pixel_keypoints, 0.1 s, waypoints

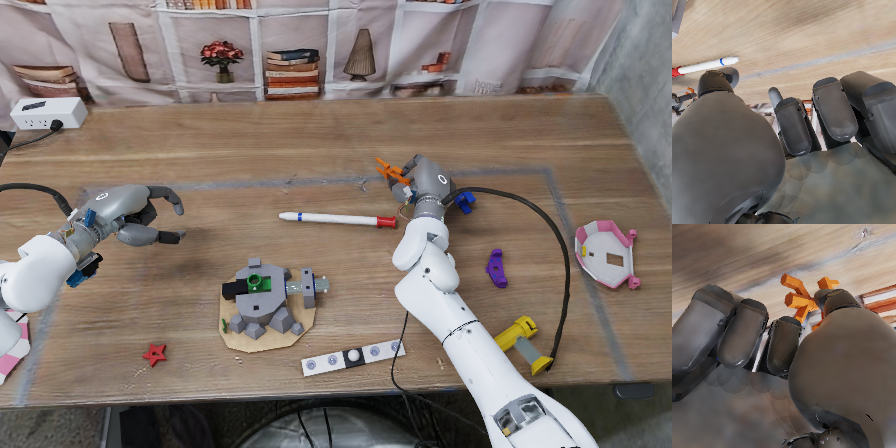R 130 -100 1058, -38 -4 93, -76 58 -29, 10, tips -43 -154 229, -43 -172 229, -14 -138 140, 5 -143 133, 21 -150 124. L -281 0 899, 49 38 79, -26 -80 55, 38, tips -68 144 222, -67 192 221, -32 150 130, -10 154 129, 2 168 110. Camera 875, 0 -57 -82

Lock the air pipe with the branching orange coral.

R585425475558426477552437480 L288458500342480502345522499t500501500i500499500m500500500
